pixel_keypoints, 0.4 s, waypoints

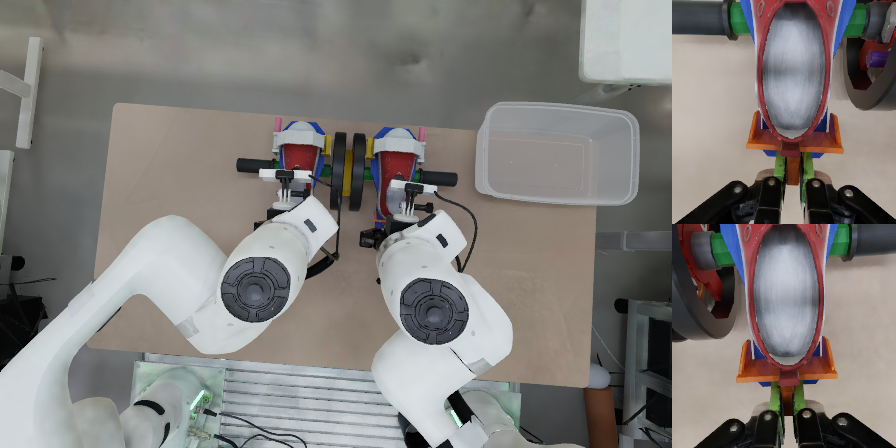R 109 15 677, 3 -22 98, 100 8 -1, 10. L -81 0 676, 3 -19 98, 100 8 -1, 9. Camera 819, 0 -5 -100

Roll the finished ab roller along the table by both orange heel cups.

R560592494547556495557557495 L446575493462546494453544494
